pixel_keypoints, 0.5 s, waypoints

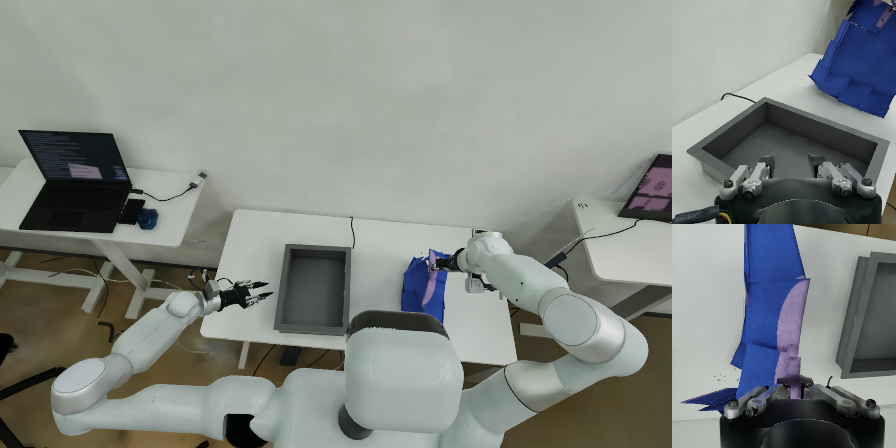R 312 143 1228, -24 24 94, -97 -13 -21, 11. L -234 223 1315, 74 -8 67, 51 72 -47, 38. Camera 1452, 2 -56 -83

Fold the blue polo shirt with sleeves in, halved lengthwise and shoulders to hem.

R613569490602578490596574496 L401607501435605503430589499
